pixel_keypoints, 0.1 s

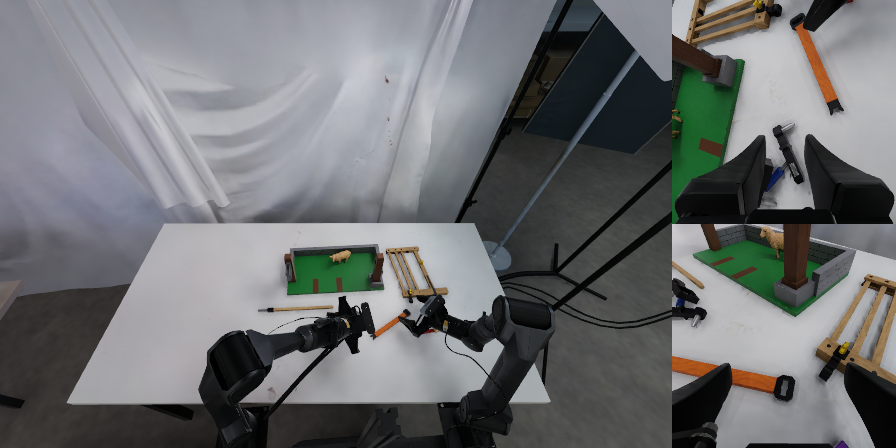R 259 291 971, -61 -11 78, 70 -54 47, 100. L 67 309 903, 40 17 90, 23 93 -28, 35. Camera 967, -1 -66 -75

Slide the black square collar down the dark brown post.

R606646500 L494655517513658511512636506
